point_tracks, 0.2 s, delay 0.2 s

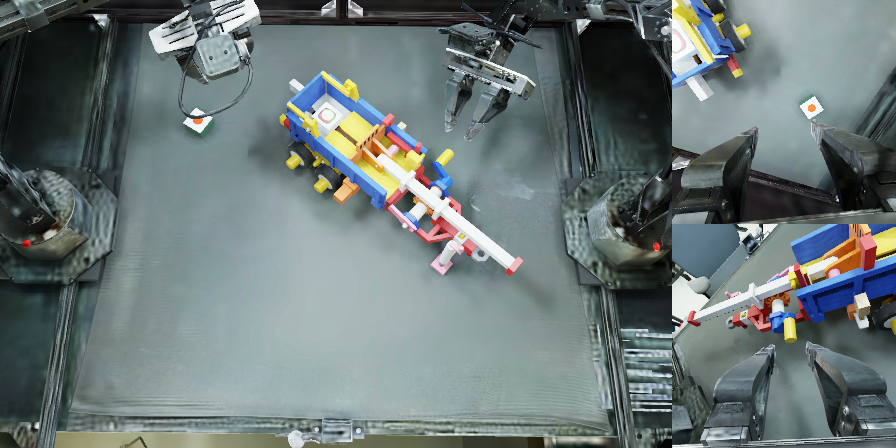R 194 -149 990, -44 88 15, -67 -44 59, 29. L -173 -233 956, 9 48 87, -91 39 -12, 52. Camera 993, 0 -35 -93
0: (496.2, 58.7, 0.972)
1: (472.1, 134.8, 0.975)
2: (447.4, 124.0, 1.004)
10: (200.2, 8.3, 0.852)
11: (199.8, 78.7, 0.952)
12: (244.3, 61.5, 0.961)

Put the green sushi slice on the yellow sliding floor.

0: (496.2, 58.5, 0.972)
1: (472.3, 134.8, 0.975)
2: (447.2, 123.8, 1.005)
10: (170.7, 24.9, 0.891)
11: (181.6, 96.7, 0.985)
12: (217.7, 69.8, 1.002)
